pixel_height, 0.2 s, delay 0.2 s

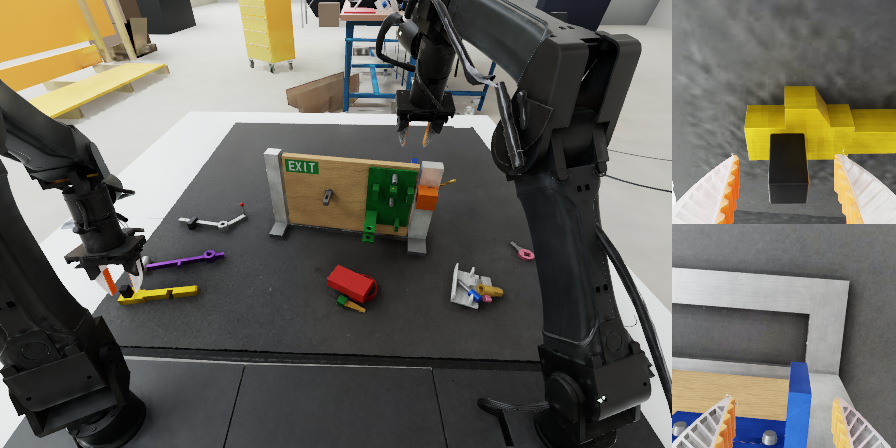R 163 264 581, 1 97 24, 100 1 -9, 40. L -397 449 350, 4 96 -27, 99 0 13, 37. Camera 487, 0 65 76, 100 0 0

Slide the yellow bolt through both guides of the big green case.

R415140223500500500501 L125291030501500500501
